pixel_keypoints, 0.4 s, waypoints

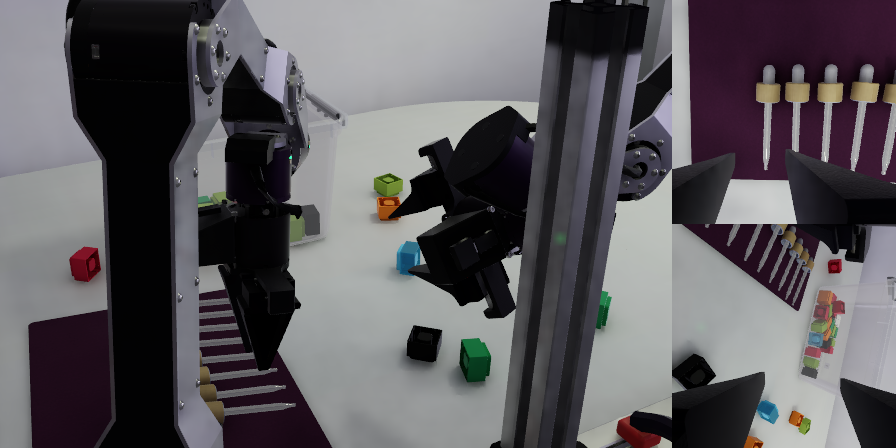R 70 16 775, -59 14 80, -39 -91 -13, 52. L -72 116 745, -4 96 28, -33 -28 90, 34. Camera 518, 0 -89 -46

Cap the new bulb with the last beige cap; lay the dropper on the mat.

R666498500588578500557470500 L418397522409565528425601519
